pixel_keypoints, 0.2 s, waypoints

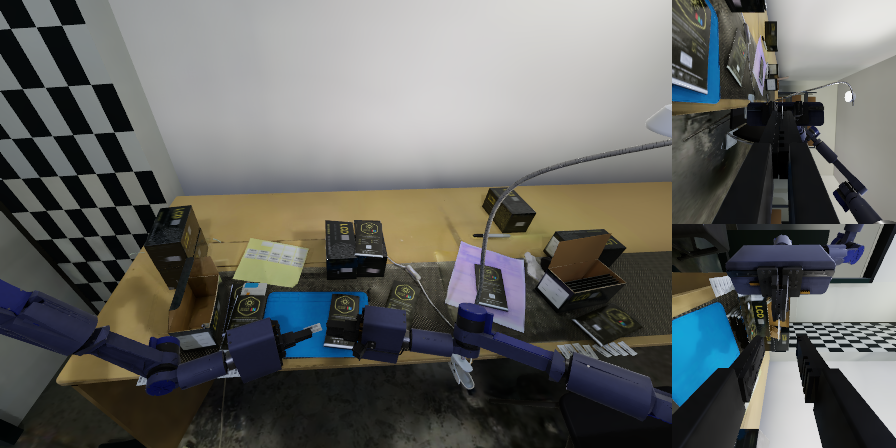R -7 230 640, -99 -10 11, 1 -77 -64, 24. L -66 240 632, 93 -22 29, 2 -77 -64, 0. Base. Camera 744, 1 -77 -64

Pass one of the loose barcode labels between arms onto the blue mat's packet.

R547669505493666508493648501 L414693500 B500500500
